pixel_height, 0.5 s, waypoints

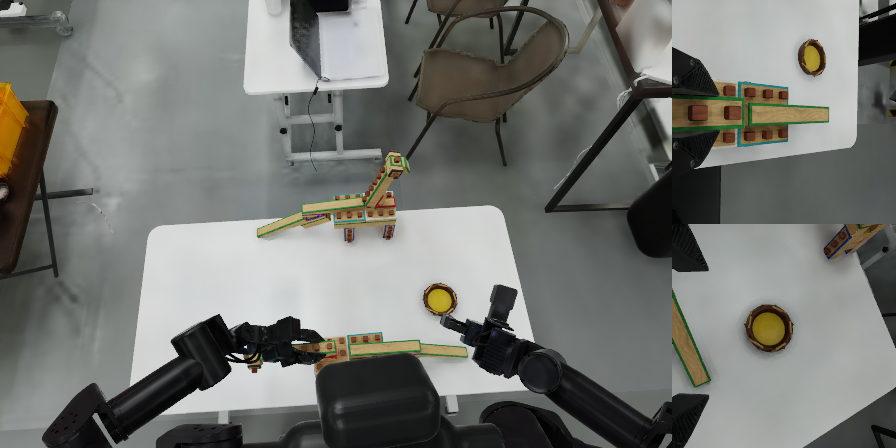R 313 1231 328, -2 90 44, 94 16 -28, 102. L -59 1242 270, 70 71 6, 10 -1 -100, 31. Camera 1464, -1 89 45, 100 1 0

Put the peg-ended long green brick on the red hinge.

R466324232500499499499 L319349218501501499469
